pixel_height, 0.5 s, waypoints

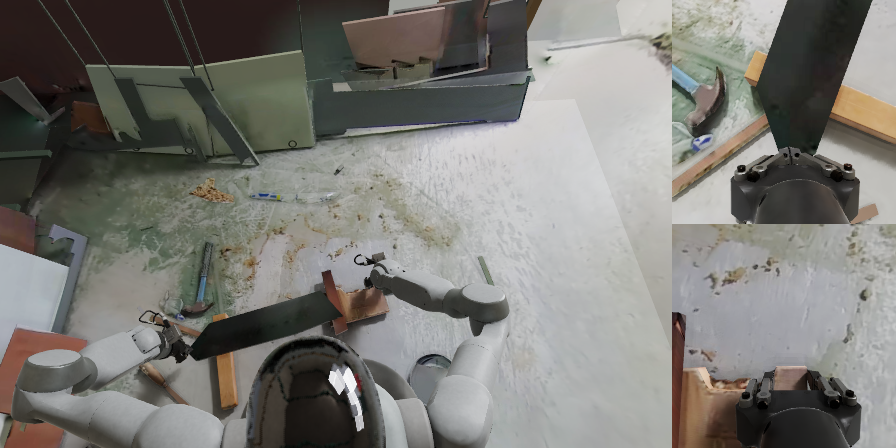R 133 1515 467, -6 97 23, 96 0 26, 43. L -497 1481 221, 14 98 11, 58 0 -81, 0. Camera 1541, 0 91 42, 100 1 0

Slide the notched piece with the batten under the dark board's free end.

R362286025500500500457 L192351058499500500500
